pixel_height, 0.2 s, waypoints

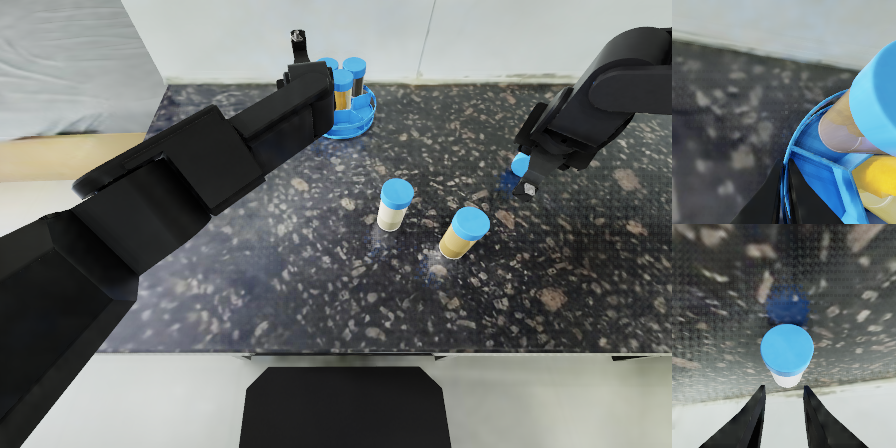R 355 385 368, 32 83 45, -81 0 59, 29. L -65 421 534, -13 75 65, 98 0 19, 5. Base. Camera 458, 0 87 50, 100 0 0

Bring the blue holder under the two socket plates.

R541153070500500500501 L306105037500500500495 B500500500
